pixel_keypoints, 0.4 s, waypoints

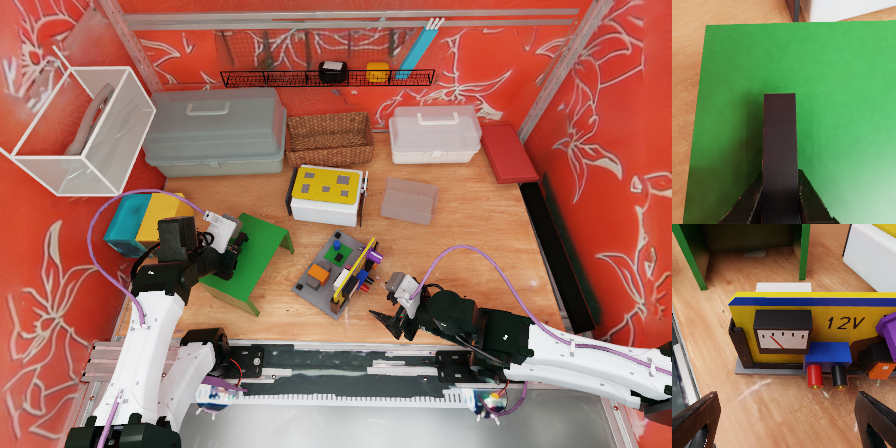R 101 164 727, -74 -17 65, 54 -73 42, 72. L -240 63 793, 28 -13 95, 91 34 -22, 14. Camera 845, -2 -51 -86

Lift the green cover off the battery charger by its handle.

R597641500535641498557585502 L367556505405541505398537502
